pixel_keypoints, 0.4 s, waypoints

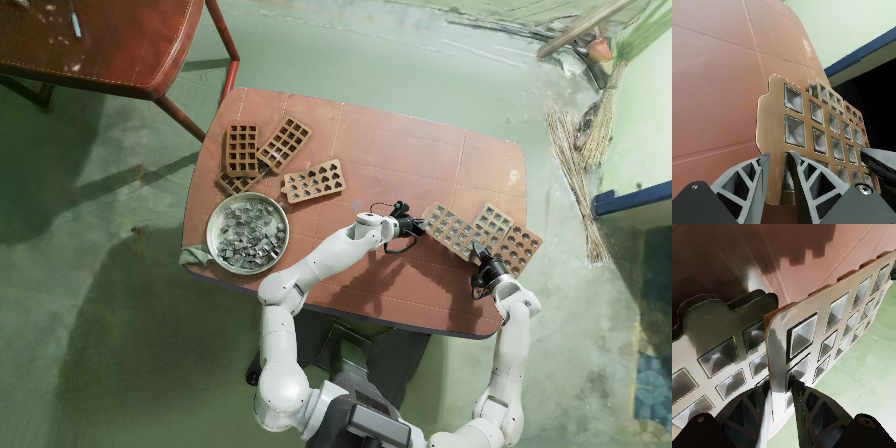R 473 69 1236, -19 -66 73, -57 -53 -63, 14. L 293 -4 1247, 81 -11 57, 57 31 -76, 13. Camera 1318, 0 -15 -99

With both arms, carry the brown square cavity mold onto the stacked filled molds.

R687571497668532494665527500 L589507498615500502611498494
